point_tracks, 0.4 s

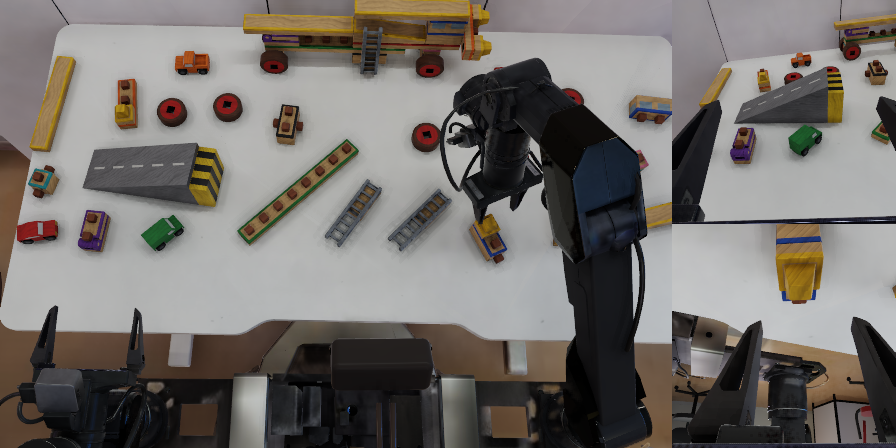R 251 -20 907, 13 58 80, 92 -38 13, 56. L -300 117 727, 1 -94 34, 99 4 10, 97. Camera 954, 0 -32 -95
0: (505.7, 159.1, 0.811)
1: (475.6, 220.3, 0.902)
2: (519.0, 201.9, 0.912)
10: (80.4, 419.5, 0.687)
11: (143.5, 319.4, 0.733)
12: (46.6, 316.7, 0.722)

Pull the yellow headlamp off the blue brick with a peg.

0: (497.5, 160.9, 0.825)
1: (471.6, 223.9, 0.912)
2: (513.4, 205.1, 0.923)
